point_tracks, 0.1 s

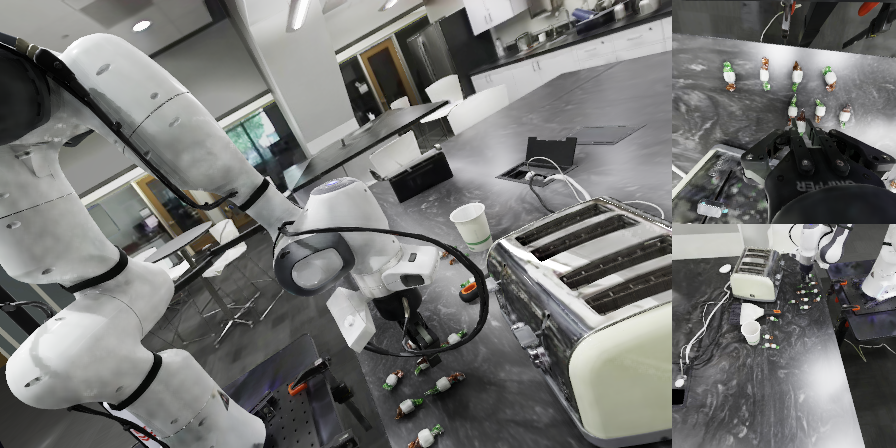R 161 227 564, 47 83 31, -25 -20 95, 20. Camera 512, -47 -82 -31
0: (400.3, 302.8, 0.528)
1: (435.2, 361.9, 0.545)
2: (423.0, 348.2, 0.584)

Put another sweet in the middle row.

0: (407.3, 317.5, 0.491)
1: (440.5, 375.7, 0.519)
2: (433.9, 367.7, 0.538)
